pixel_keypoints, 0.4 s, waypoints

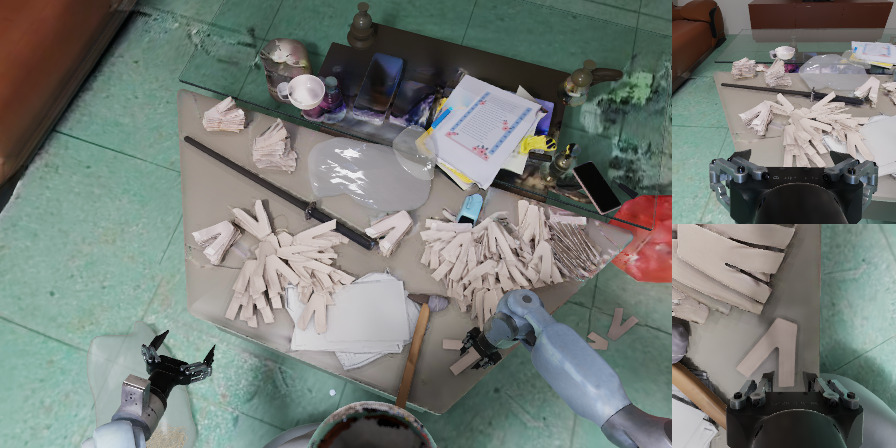R 327 337 1359, -17 53 83, 59 73 -35, 37. L -304 239 1160, 21 -46 86, 96 27 -9, 103. Camera 1409, 0 -42 -91

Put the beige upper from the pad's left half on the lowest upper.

R642664466614675471633706470
